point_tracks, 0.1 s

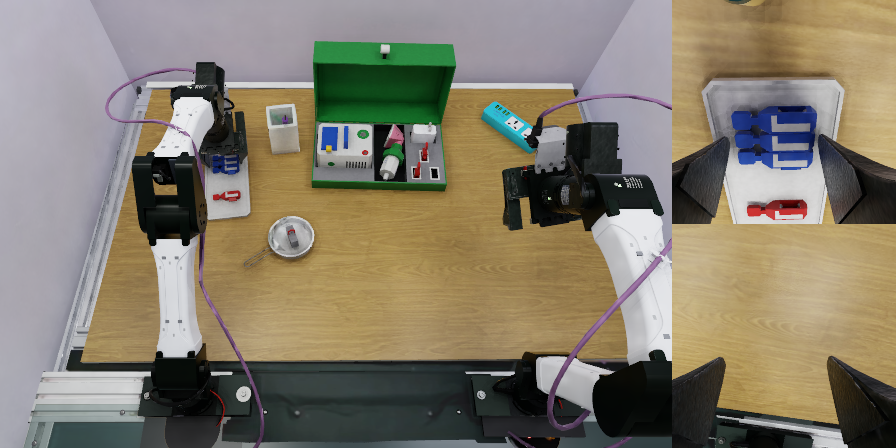R 340 -20 869, -11 -8 99, 98 -16 10, 81. L -262 -153 1150, -6 17 98, 99 -12 8, 71. Camera 947, 0 -49 -87
0: (567.6, 217.5, 0.750)
1: (501.1, 217.3, 0.864)
2: (555.2, 208.4, 0.874)
10: (214.8, 141.6, 1.032)
11: (243.7, 156.8, 1.154)
12: (204.6, 161.0, 1.146)

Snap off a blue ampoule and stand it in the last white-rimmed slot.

0: (567.6, 217.5, 0.750)
1: (500.8, 217.4, 0.864)
2: (555.4, 208.3, 0.874)
10: (214.9, 141.2, 1.031)
11: (235.1, 157.0, 1.151)
12: (213.8, 159.3, 1.147)
